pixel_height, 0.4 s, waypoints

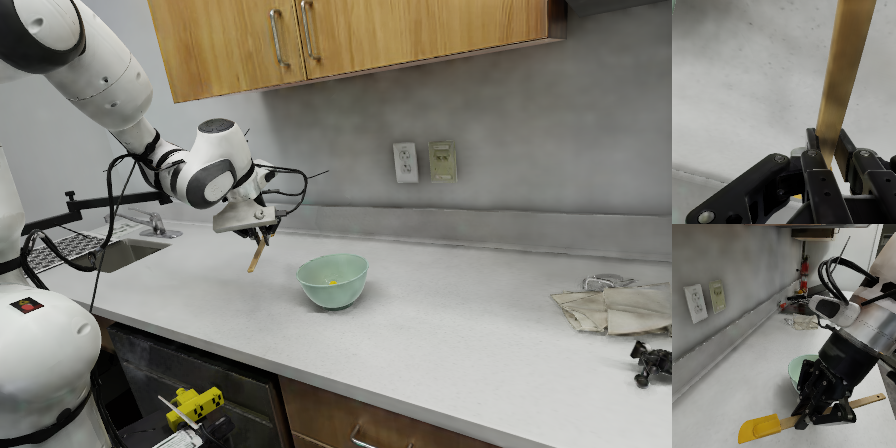R -236 336 963, 0 88 47, -100 1 -2, 17. Camera 473, -5 31 95, 99 15 0

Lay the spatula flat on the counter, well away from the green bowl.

R242252077500495501483
